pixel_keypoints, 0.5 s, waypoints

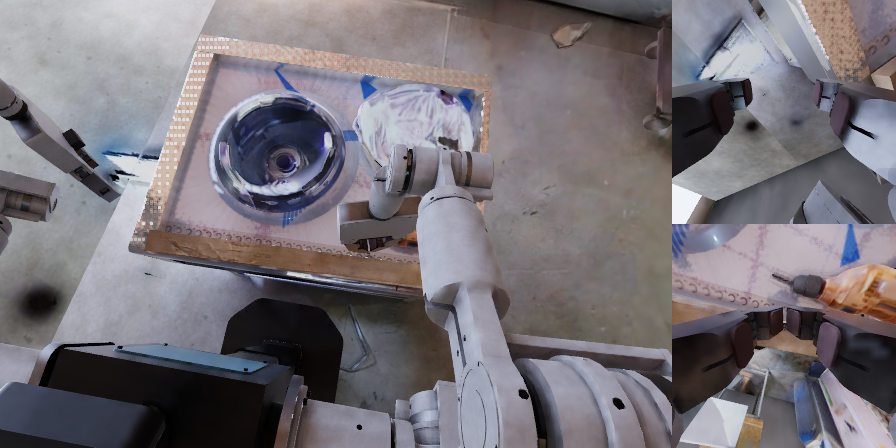R 80 55 925, 0 29 96, 100 -7 2, 16. L -611 -114 967, -1 35 94, 63 73 -27, 102. Base. Camera 1005, 0 -28 -96

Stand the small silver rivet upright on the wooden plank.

R533539513525554512535554511 L238399500 B500500500
